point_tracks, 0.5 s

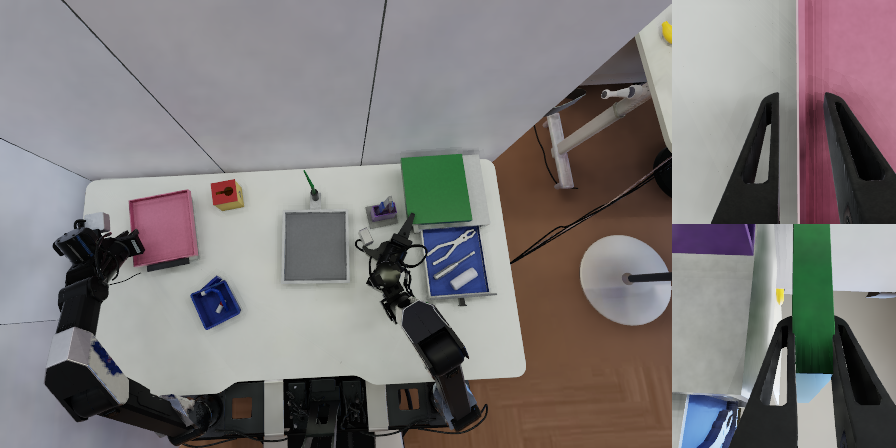R 189 -13 883, 44 -88 20, -2 -23 -97, 18. L -532 25 899, -12 -47 87, 98 -19 3, 24. Camera 960, -1 -20 -98
0: (390.9, 261.4, 0.859)
1: (408.9, 220.9, 0.901)
2: (411.6, 217.2, 0.865)
10: (109.4, 259.5, 0.794)
11: (138.7, 232.0, 0.899)
12: (121.9, 235.2, 0.898)

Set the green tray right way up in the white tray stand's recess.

0: (390.9, 261.9, 0.852)
1: (409.4, 219.7, 0.884)
2: (410.9, 218.0, 0.864)
10: (109.5, 259.4, 0.794)
11: (138.8, 231.9, 0.899)
12: (121.9, 235.1, 0.898)
